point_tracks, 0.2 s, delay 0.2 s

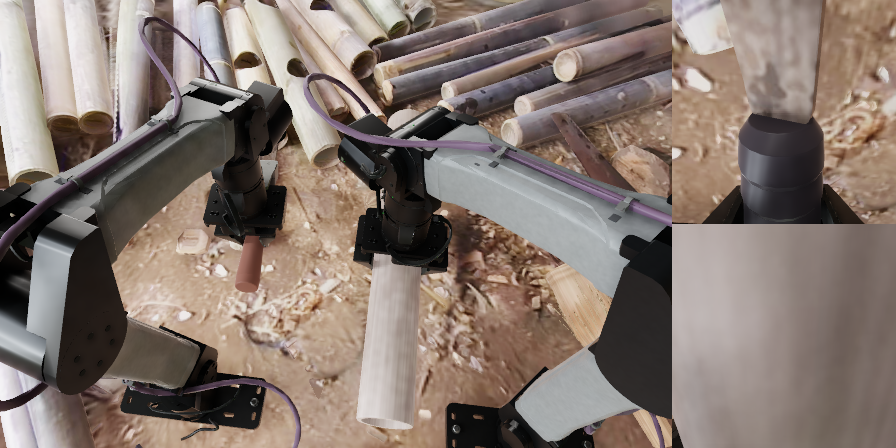R 87 58 638, 2 55 84, 99 11 -9, 68. L -120 22 659, -2 56 83, 100 5 -1, 29. Camera 705, 1 -53 -85
0: (406.5, 217.7, 0.538)
1: (366.5, 261.1, 0.642)
2: (428.0, 268.3, 0.634)
10: (241.7, 187.8, 0.560)
11: (271.3, 239.7, 0.659)
12: (238.0, 238.1, 0.659)

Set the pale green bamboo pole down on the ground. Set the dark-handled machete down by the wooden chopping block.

0: (394.7, 319.4, 0.480)
1: (366.9, 345.0, 0.586)
2: (400.3, 359.2, 0.577)
10: (221.1, 178.1, 0.556)
11: (244.8, 229.9, 0.656)
12: (232.1, 227.1, 0.659)
